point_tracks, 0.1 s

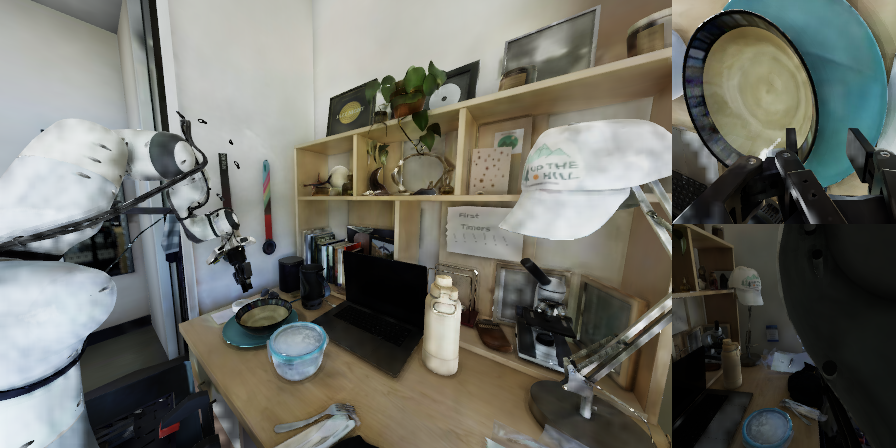R -358 260 854, 41 88 -25, -63 47 62, 42. Camera 483, 0 -99 -13
0: (238.6, 261.0, 0.884)
1: (250.2, 286.2, 0.835)
2: (244.6, 290.4, 0.874)

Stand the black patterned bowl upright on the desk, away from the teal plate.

0: (240.9, 269.4, 0.878)
1: (252.7, 295.3, 0.830)
2: (246.9, 299.1, 0.869)
